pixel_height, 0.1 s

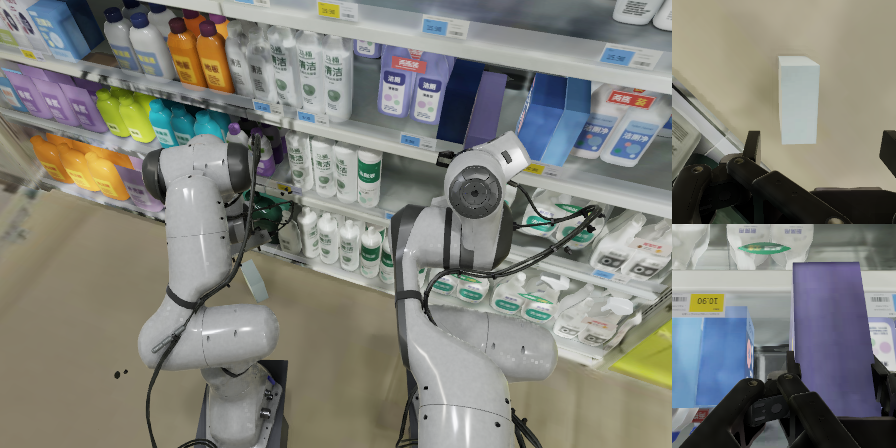R 262 657 650, 26 59 76, -94 -2 34, 48. L -350 1278 833, -1 100 -2, -88 -2 -48, 89. Camera 1559, -3 80 60, 100 3 0

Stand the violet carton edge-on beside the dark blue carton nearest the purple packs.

R478161903502502497460 L247256258503498499500
